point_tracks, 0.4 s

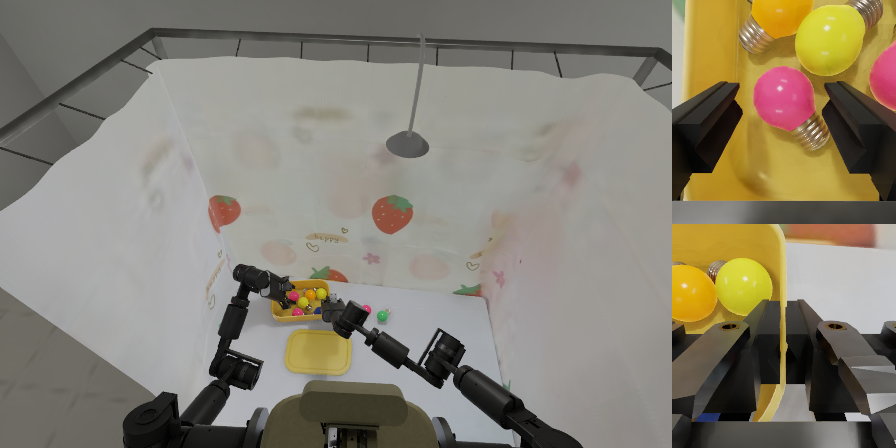R -25 307 1319, -13 -5 99, 99 0 13, 2. L -178 291 1327, 37 39 84, 11 88 -46, 53. Camera 1225, 0 -67 -74
0: (333.5, 308.8, 1.200)
1: (327.1, 299.9, 1.317)
2: (332.7, 299.7, 1.320)
10: (277.0, 288.6, 1.227)
11: (292.9, 304.2, 1.311)
12: (291.9, 286.7, 1.344)

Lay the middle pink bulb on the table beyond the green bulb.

0: (333.5, 308.8, 1.200)
1: (327.4, 299.8, 1.318)
2: (332.4, 299.7, 1.320)
10: (278.2, 289.6, 1.239)
11: (293.8, 304.3, 1.324)
12: (293.0, 288.3, 1.355)
